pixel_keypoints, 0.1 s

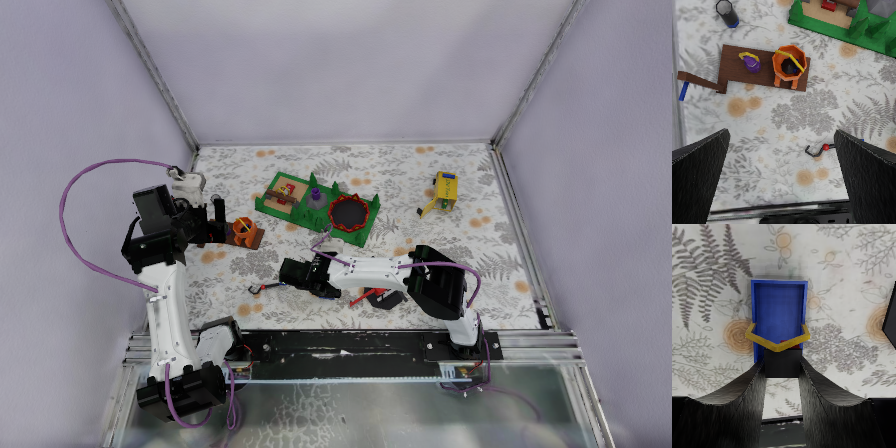R -21 180 951, 9 4 100, 99 11 -9, 27. L -315 3 820, 7 -32 94, 100 6 -6, 88. Camera 965, -2 -51 -86

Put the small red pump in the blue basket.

R486607510488595508496596510 L349529500396504500351500501
